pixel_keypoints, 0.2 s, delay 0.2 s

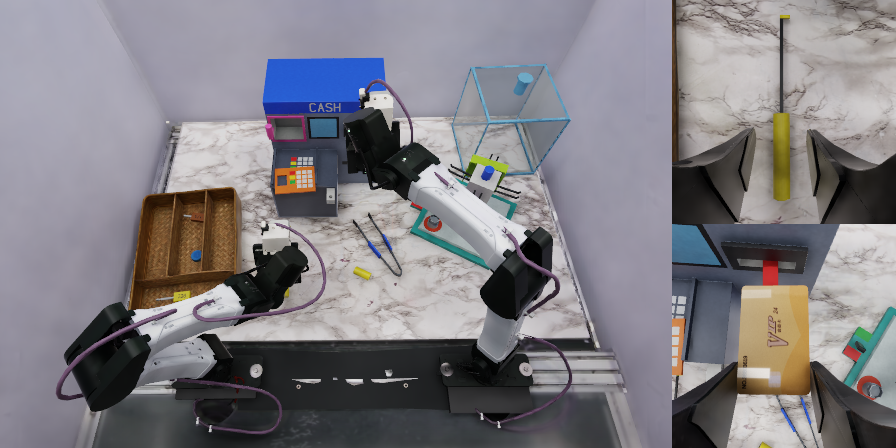R 73 -156 895, -4 -47 88, 100 -9 0, 54. L -131 93 981, 0 -44 90, 100 -5 -2, 40. Camera 979, -1 -49 -87

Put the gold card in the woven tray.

R570460431532430430563418439 L439577471467537468447540481
